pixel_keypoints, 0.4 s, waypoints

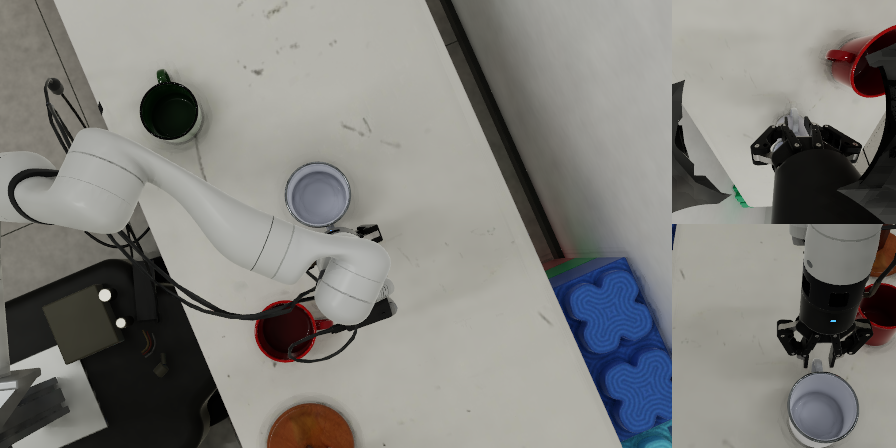R -1 28 1409, -6 -12 99, -93 36 -1, 40. Camera 1493, 0 -4 -100

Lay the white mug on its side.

R504537513515513512483531512
